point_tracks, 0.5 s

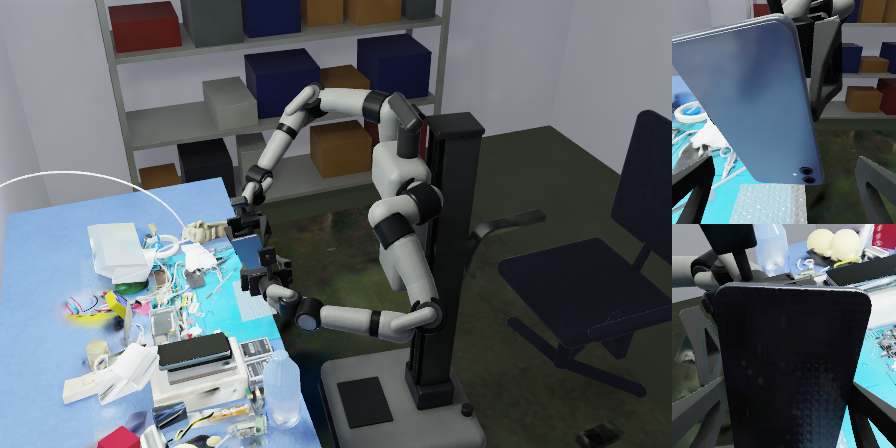R -233 64 1815, 17 77 -61, -98 21 0, 74. L -201 104 1793, -33 -53 78, 95 -19 27, 89. Base. Camera 1249, 0 -83 -56
0: (246.3, 213.6, 1.888)
1: (267.0, 243.8, 1.814)
2: (233.0, 251.1, 1.815)
10: (272.2, 290.5, 1.700)
11: (280.6, 258.9, 1.808)
12: (240.9, 267.1, 1.779)
base: (0.000, 0.000, 0.000)

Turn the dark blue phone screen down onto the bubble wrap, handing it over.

0: (243.3, 216.9, 1.911)
1: (265.7, 239.9, 1.829)
2: (236.2, 246.3, 1.813)
10: (269.3, 287.4, 1.710)
11: (277.9, 256.2, 1.818)
12: (238.4, 264.2, 1.789)
